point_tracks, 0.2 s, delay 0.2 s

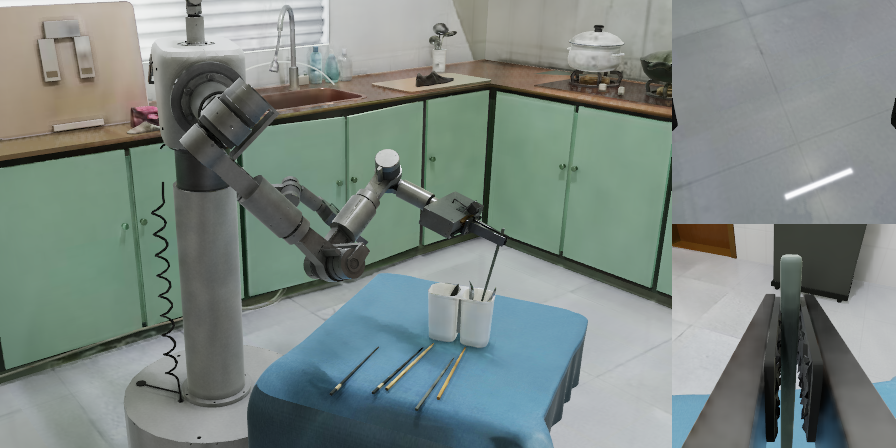R 380 35 1799, 79 44 -42, -56 26 -79, 5. L 76 43 2649, 71 54 45, 29 36 -89, 94. Base. Camera 930, 0 -94 -34
0: (456.0, 216.3, 1.849)
1: (502.7, 237.6, 1.809)
2: (498.4, 240.6, 1.789)
10: (333.3, 217.5, 2.594)
11: (363.9, 243.0, 2.599)
12: (353.2, 230.4, 2.699)
base: (0.000, 0.000, 0.000)

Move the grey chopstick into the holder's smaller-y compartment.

0: (453.9, 224.5, 1.858)
1: (499.9, 246.2, 1.815)
2: (496.4, 248.7, 1.799)
